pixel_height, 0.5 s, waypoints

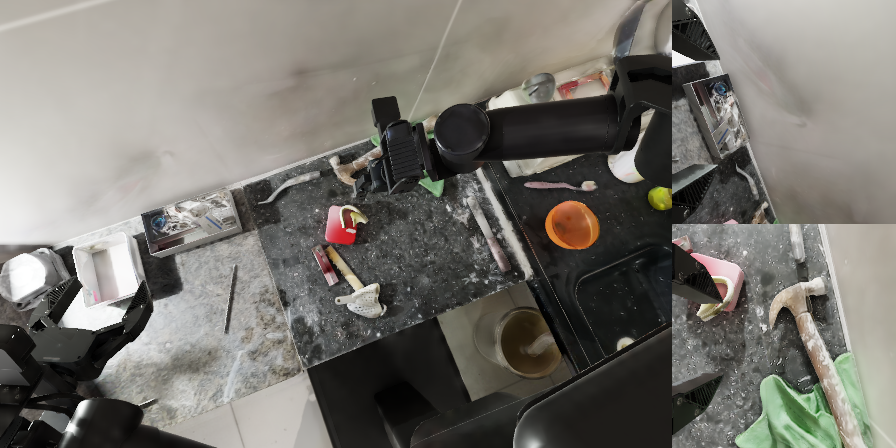R 118 793 255, -1 100 3, 99 1 16, 75. L -342 611 52, 5 57 82, 100 0 -6, 103. Camera 894, 2 97 22, 100 -2 0

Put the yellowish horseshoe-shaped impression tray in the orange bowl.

R357214104496482498501
